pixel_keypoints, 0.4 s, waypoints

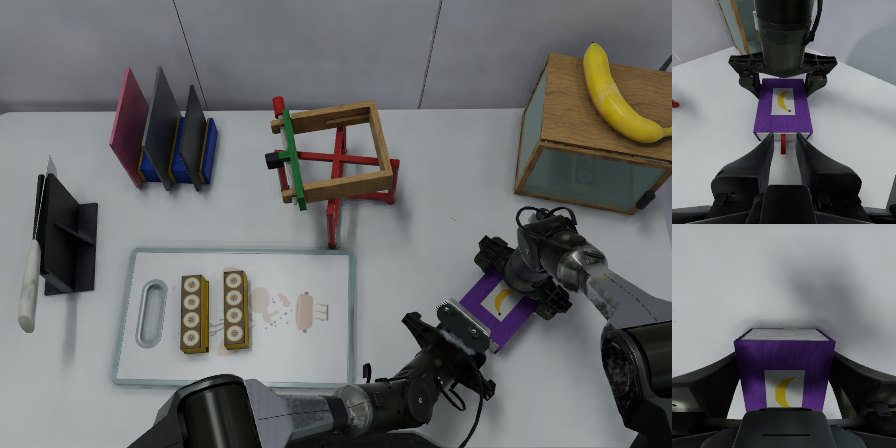R 279 99 1017, 6 36 93, 73 62 -29, 90. L 197 161 945, 56 -25 79, 71 63 -30, 27. Camera 999, -2 -41 -91

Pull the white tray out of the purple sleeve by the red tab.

R693562500652566499702629501 L596722541641685537619658536
